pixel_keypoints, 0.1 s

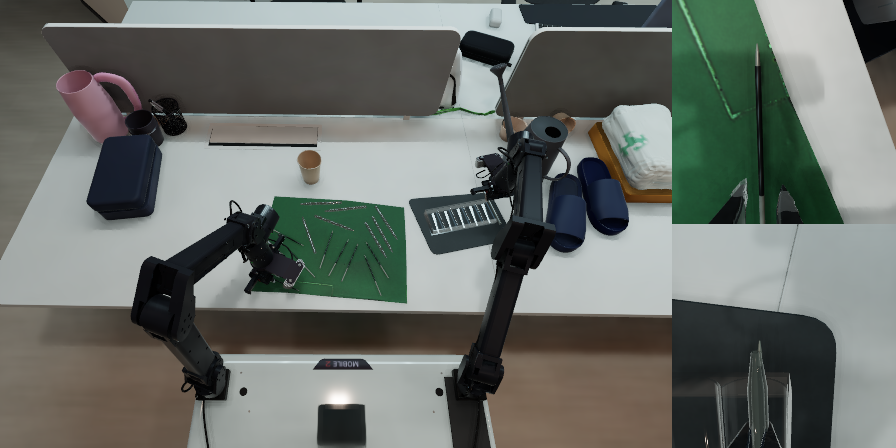R 452 -76 1081, -3 37 93, 98 -19 11, 8. L -166 142 983, 17 57 80, -45 77 -46, 17. Camera 958, 0 -49 -87

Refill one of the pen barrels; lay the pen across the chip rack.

R670435511648466509654464508 L427549516437591513445571516
